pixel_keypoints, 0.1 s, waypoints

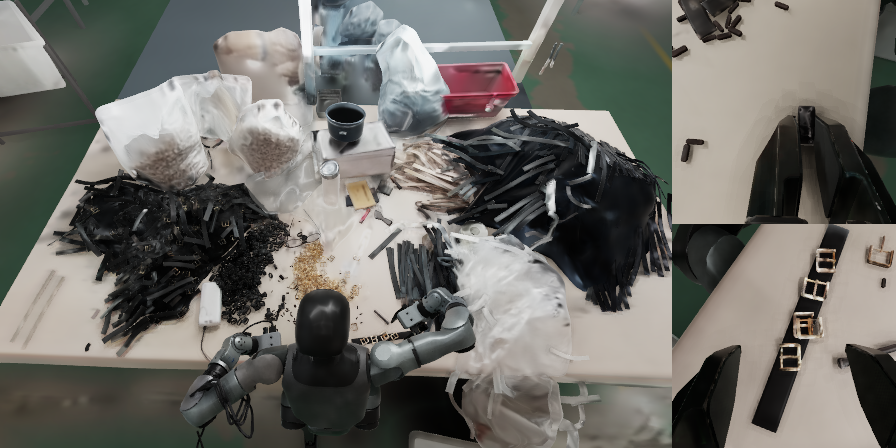R 197 327 1078, -57 67 47, -48 -74 47, 59. L -176 398 1099, 64 34 69, 12 84 -53, 9. Camera 1159, 1 -53 -85

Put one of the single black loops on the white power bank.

R590625500571676498555639502 L414682500445693502445682497
